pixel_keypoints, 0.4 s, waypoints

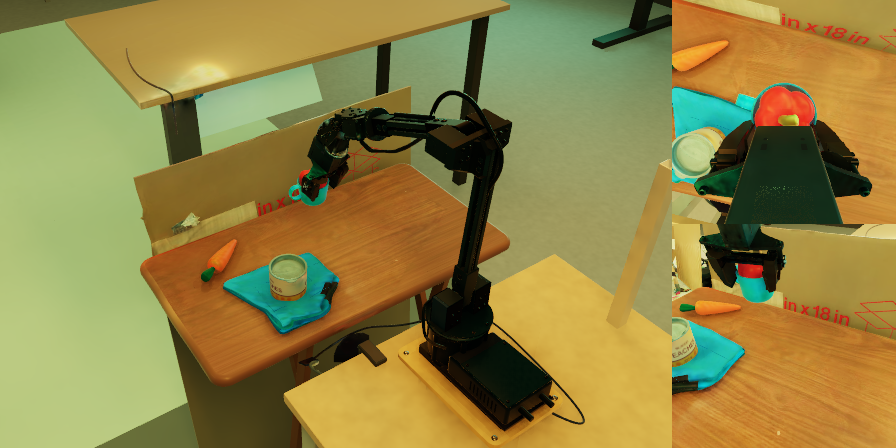R -25 -64 1192, -26 60 76, 67 -45 59, 52. Camera 818, 0 -79 -61

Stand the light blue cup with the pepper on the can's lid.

R486422415452507423479481421
